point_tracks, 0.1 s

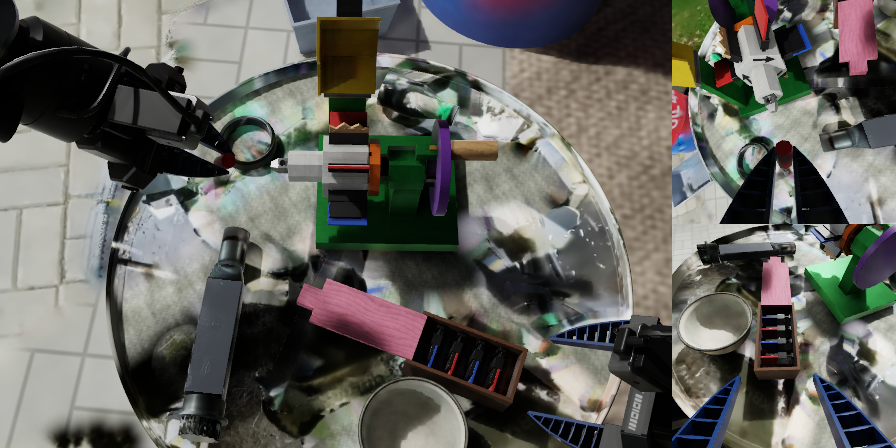R 209 149 717, -71 0 70, 37 -85 37, 74. L -122 -66 774, 66 30 69, -27 95 -16, 15. Camera 797, 0 -41 -91
0: (685.5, 400.3, 0.633)
1: (542.2, 426.5, 0.700)
2: (567.6, 335.4, 0.735)
10: (117.6, 112.5, 0.691)
11: (212.3, 175.7, 0.771)
12: (222.3, 144.0, 0.777)

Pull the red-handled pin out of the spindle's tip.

0: (685.5, 400.3, 0.633)
1: (542.1, 426.9, 0.700)
2: (567.6, 335.0, 0.735)
10: (126.6, 110.9, 0.692)
11: (215.5, 171.1, 0.778)
12: (222.6, 153.5, 0.781)
